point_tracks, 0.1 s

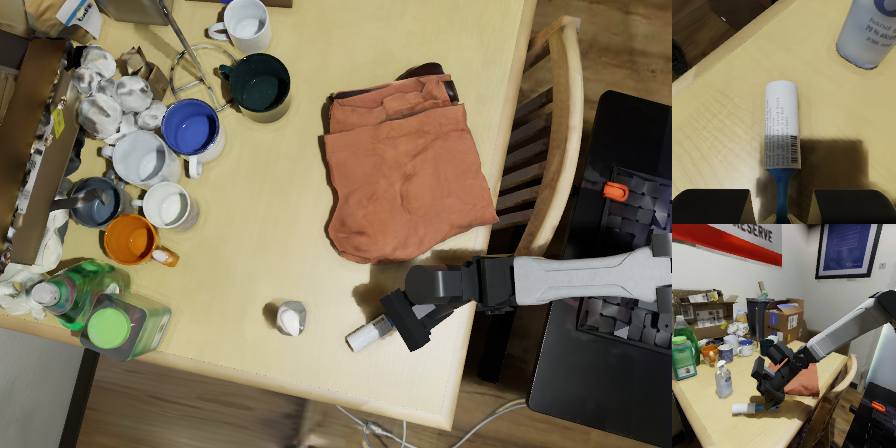R 131 147 1116, -53 42 73, -51 -85 11, 8. Camera 1150, 0 -11 -99
0: (457.6, 284.5, 1.028)
1: (415.4, 315.5, 1.114)
2: (407.0, 301.7, 1.118)

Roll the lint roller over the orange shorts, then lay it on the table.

0: (457.9, 285.0, 1.031)
1: (414.1, 313.1, 1.118)
2: (408.2, 303.1, 1.120)
